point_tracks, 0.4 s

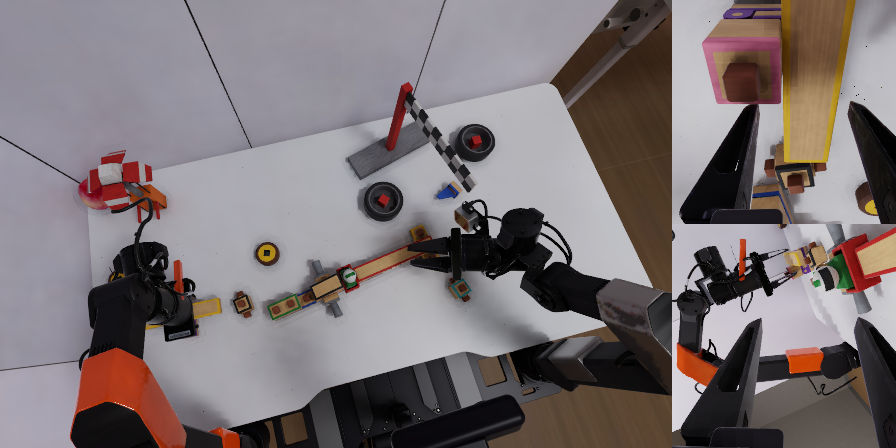R 149 59 698, -95 2 31, 27 57 78, 52. L -288 177 746, 1 29 96, -22 -93 28, 52. Camera 823, 0 -28 -96
0: (483.2, 255.6, 0.660)
1: (412.9, 245.3, 0.670)
2: (416.8, 264.7, 0.726)
10: (166.6, 307.5, 0.631)
11: (191.2, 294.2, 0.756)
12: (195.3, 330.1, 0.736)

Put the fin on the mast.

0: (513.4, 260.9, 0.659)
1: (442.4, 246.1, 0.669)
2: (445.3, 257.8, 0.740)
10: (158.6, 306.3, 0.603)
11: (185.2, 291.4, 0.728)
12: (189.6, 329.5, 0.708)
